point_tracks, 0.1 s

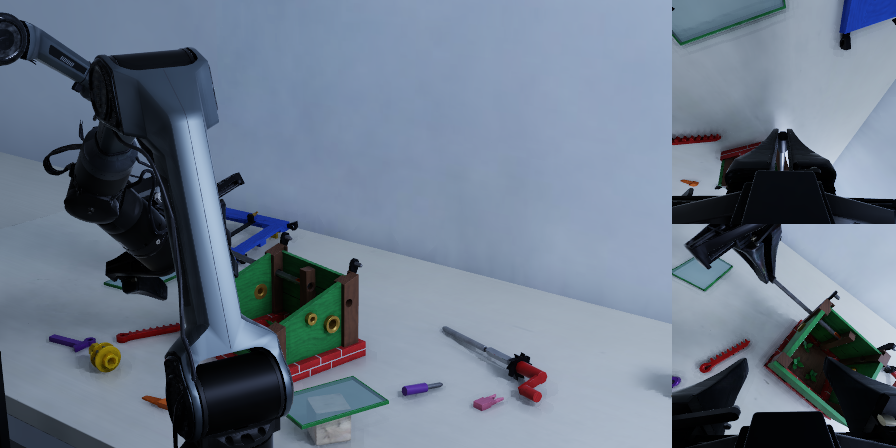R -177 68 1351, 40 49 77, 91 -28 -30, 99. L -169 32 1527, 45 87 19, 72 -48 51, 13. Camera 577, 0 -95 -31
0: (144.8, 232.4, 1.258)
1: (155.6, 290.1, 1.369)
2: (237.8, 265.5, 1.333)
10: (177.5, 172.5, 1.505)
11: (226.5, 240.9, 1.535)
12: (208.7, 252.2, 1.519)

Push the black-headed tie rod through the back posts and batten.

0: (144.9, 232.5, 1.258)
1: (155.5, 290.1, 1.369)
2: (237.9, 265.5, 1.333)
10: (179.4, 173.2, 1.502)
11: (225.2, 243.9, 1.529)
12: (214.4, 250.7, 1.519)
